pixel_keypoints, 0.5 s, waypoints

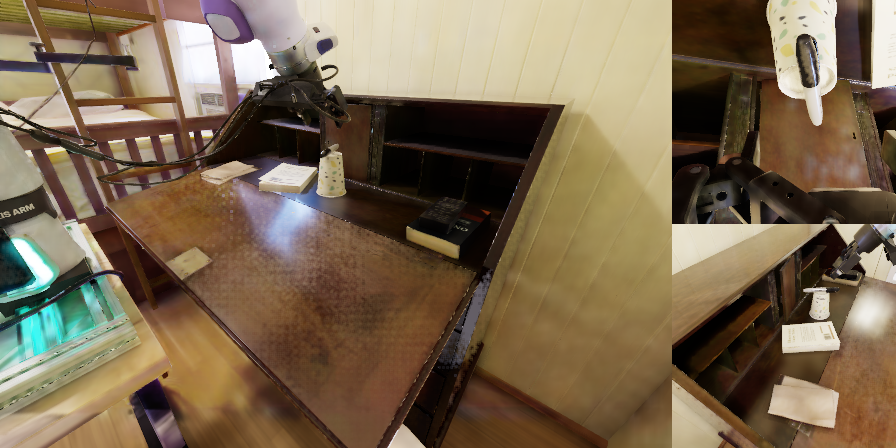R -29 -250 681, 30 43 85, -88 -23 42, 84. Camera 294, 1 -88 -47

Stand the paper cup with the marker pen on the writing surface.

R471291502508355501472351501
